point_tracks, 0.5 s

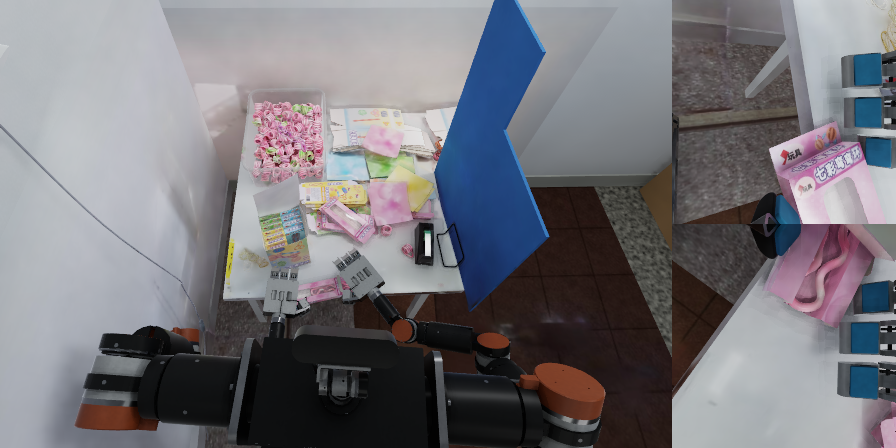R 50 217 1362, 13 41 90, 2 91 -41, 47, tips -99 -57 141, -113 -132 143, -76 -132 134, -49 -147 130. L -147 262 1336, -12 47 87, -46 -81 37, 55, tips -101 57 140, -114 138 143, -77 138 136, -47 148 130. Camera 1311, 2 -50 -86
0: (346.4, 275.1, 1.253)
1: (349.7, 275.6, 1.376)
2: (350.5, 294.0, 1.348)
3: (-0.099, -0.057, 0.141)
4: (-0.113, -0.132, 0.143)
5: (-0.076, -0.132, 0.134)
6: (-0.049, -0.147, 0.130)
10: (294.7, 287.5, 1.231)
11: (289.6, 289.3, 1.350)
12: (298.4, 308.1, 1.322)
13: (-0.101, 0.057, 0.140)
14: (-0.114, 0.138, 0.143)
15: (-0.077, 0.138, 0.136)
16: (-0.047, 0.148, 0.130)

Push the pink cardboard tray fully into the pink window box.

0: (345.3, 275.4, 1.252)
1: (348.7, 276.0, 1.374)
2: (349.4, 294.1, 1.347)
4: (-0.114, -0.132, 0.143)
5: (-0.076, -0.133, 0.135)
6: (-0.049, -0.146, 0.130)
10: (294.7, 287.5, 1.231)
11: (289.6, 289.4, 1.350)
12: (298.4, 308.0, 1.322)
14: (-0.114, 0.139, 0.143)
